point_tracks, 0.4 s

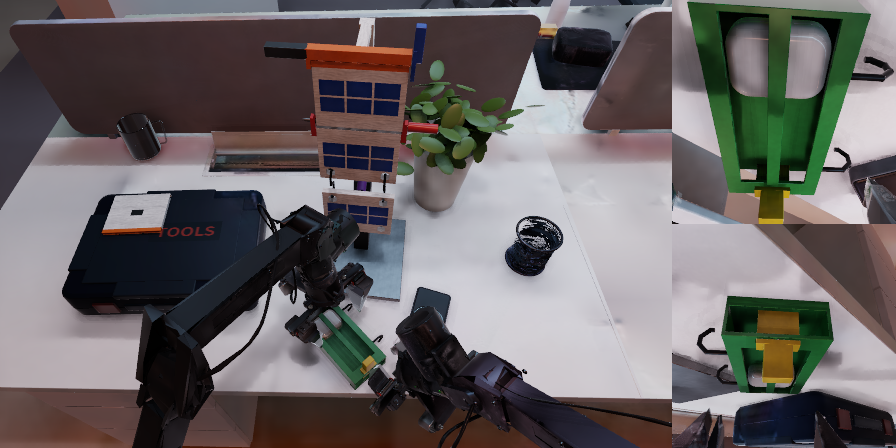R 82 231 724, -38 19 91, -70 58 -42, 48. L 5 180 783, 22 74 64, 70 -58 42, 87. Camera 815, -3 -61 -79
0: (425.9, 370.9, 0.616)
1: (398.0, 348.2, 0.738)
2: (371.6, 377.4, 0.710)
10: (322.9, 280.3, 0.706)
11: (358.7, 304.2, 0.806)
12: (317.3, 344.3, 0.760)

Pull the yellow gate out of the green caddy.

0: (415.5, 369.9, 0.642)
1: (390.5, 348.3, 0.765)
2: (364.4, 376.2, 0.736)
10: (325.2, 291.4, 0.729)
11: (359.3, 312.8, 0.830)
12: (319.2, 352.3, 0.784)
